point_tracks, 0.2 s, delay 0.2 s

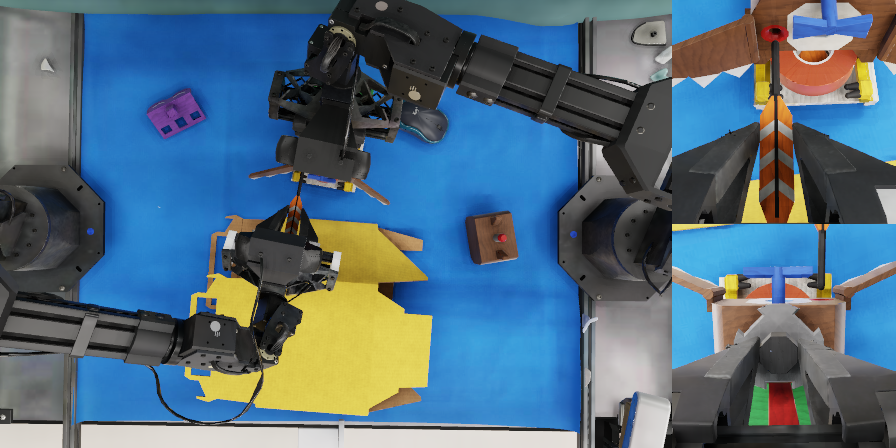R -10 -112 566, -11 32 94, -98 -19 -5, 20. L -62 -10 613, 13 -76 63, 98 20 4, 17. Camera 722, 0 -2 -100
0: (339.6, 83.5, 0.453)
1: (343.4, 143.4, 0.567)
2: (314.4, 137.6, 0.565)
10: (275.5, 288.3, 0.537)
11: (305.9, 219.9, 0.614)
12: (280.9, 214.8, 0.612)

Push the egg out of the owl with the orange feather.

0: (338.6, 83.2, 0.455)
1: (336.1, 141.7, 0.568)
2: (321.5, 138.8, 0.568)
10: (277.1, 277.3, 0.537)
11: (301.7, 209.3, 0.613)
12: (288.2, 206.6, 0.613)
